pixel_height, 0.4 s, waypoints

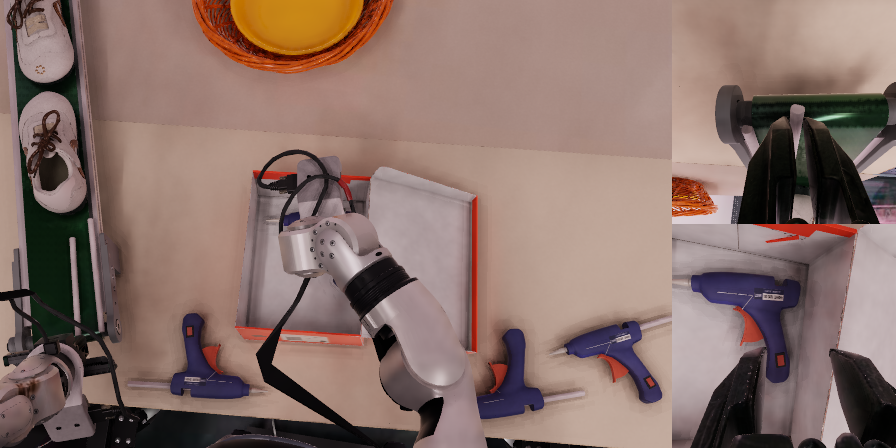R 5 893 290, 18 91 38, 98 -22 5, 36. L -316 922 157, -8 89 45, -99 0 -17, 5. Camera 1002, 0 95 32, 100 0 0

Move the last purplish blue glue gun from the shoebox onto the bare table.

R342247084503519496499 L077345080500500500511
